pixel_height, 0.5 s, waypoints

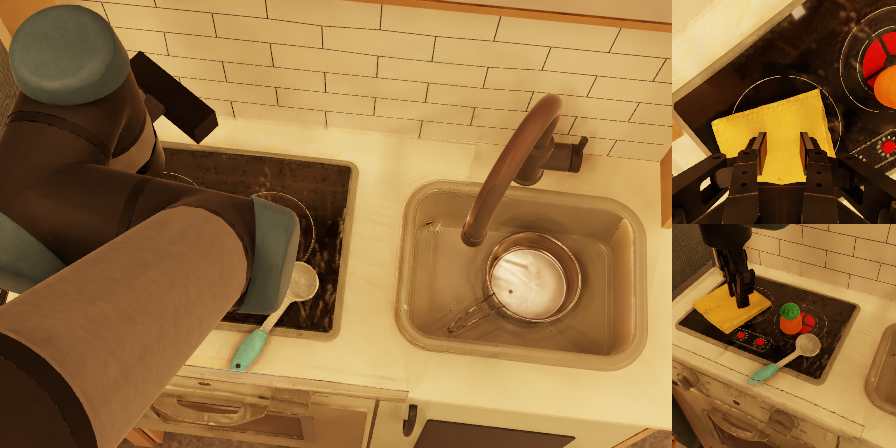R -186 819 351, 0 100 1, 75 1 -66, 30. Camera 909, 0 92 38, 100 0 0

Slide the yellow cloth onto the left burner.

R164205089500500500501
